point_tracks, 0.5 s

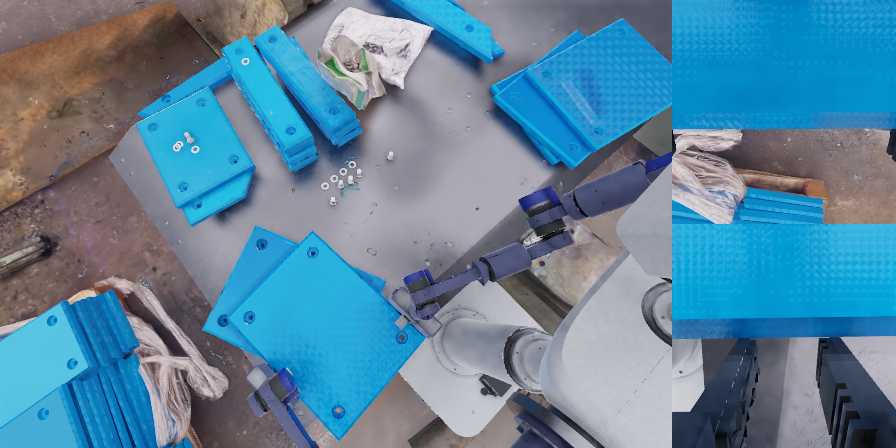R 221 276 1046, 2 27 96, -71 -67 21, 20. L -169 479 1010, 1 29 96, 73 66 -21, 78. Camera 1196, -1 -24 -97
0: (414.5, 311.5, 0.931)
1: (411.6, 317.0, 1.042)
2: (401.9, 307.6, 1.051)
10: (272.1, 390.3, 0.895)
11: (291.2, 395.2, 1.000)
12: (268.8, 370.7, 1.020)

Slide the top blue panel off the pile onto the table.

0: (424.4, 304.4, 0.936)
1: (420.5, 310.7, 1.047)
2: (410.9, 301.2, 1.056)
10: (282.6, 378.9, 0.902)
11: (300.7, 385.1, 1.006)
12: (278.5, 360.6, 1.027)
